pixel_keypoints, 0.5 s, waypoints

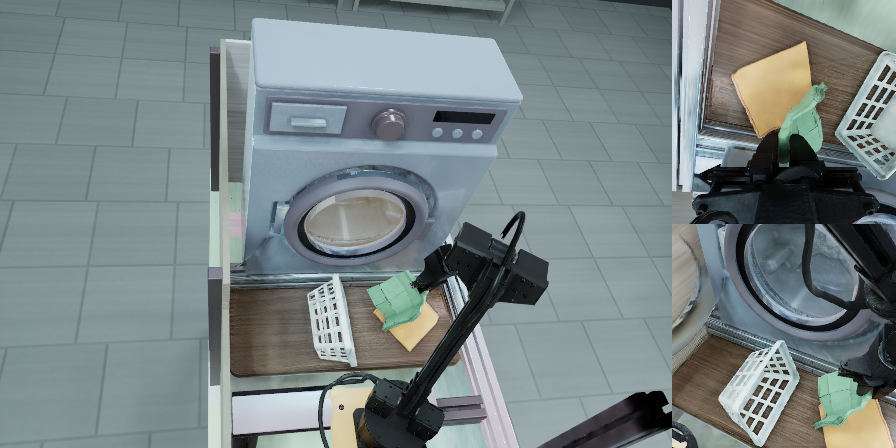R 162 113 973, -37 45 81, -85 19 -49, 9. Camera 915, 18 -59 -79

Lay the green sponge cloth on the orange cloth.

R635563550604598542596603547
